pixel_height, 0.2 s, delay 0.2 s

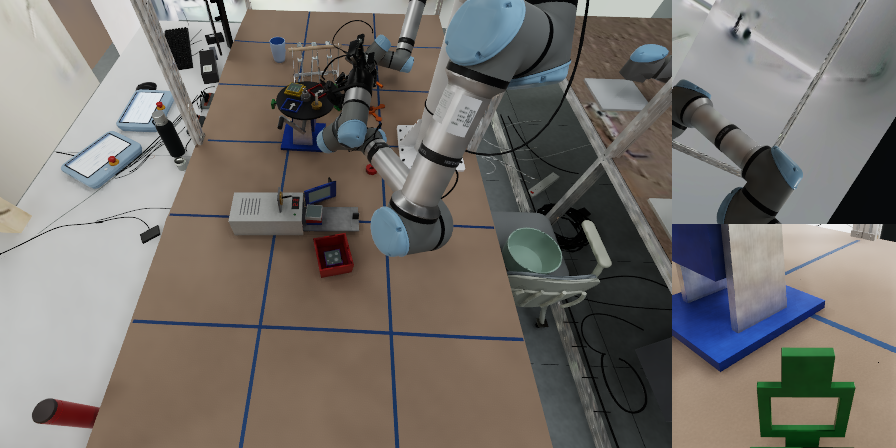R 28 1003 1372, -64 57 -52, -63 0 78, 80. L 98 555 1009, 15 -31 94, -51 -84 -19, 72. Camera 1048, 1 83 55, 100 -1 0

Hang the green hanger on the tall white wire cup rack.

R338102023512500485501 L366046493500500500501
